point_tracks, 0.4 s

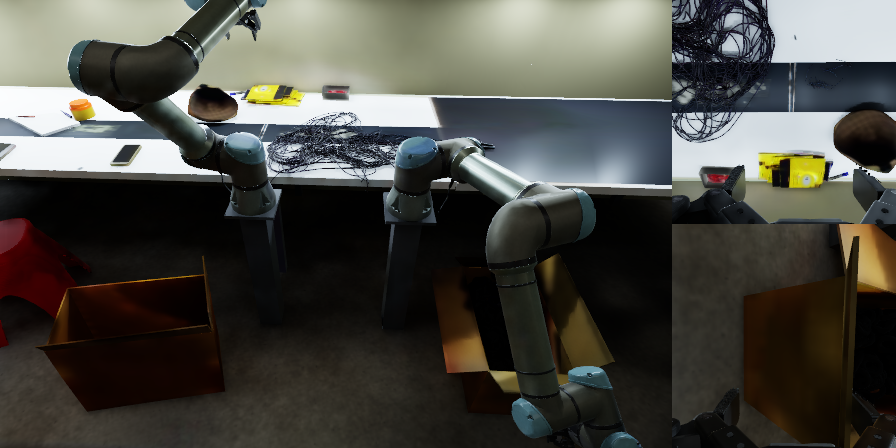R 591 515 1097, 4 17 98, 4 -98 17, 88. L -321 -637 1345, 3 34 94, -100 -3 5, 87. Camera 1419, 0 -77 -64
0: (571.8, 422.7, 0.979)
1: (549.0, 429.3, 1.088)
2: (547.0, 388.3, 1.106)
10: (232.3, 7.7, 1.233)
11: (226.7, 37.7, 1.348)
12: (257.7, 38.0, 1.343)

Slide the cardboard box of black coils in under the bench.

0: (569.3, 431.6, 0.988)
1: (546.9, 437.2, 1.097)
2: (545.0, 396.4, 1.115)
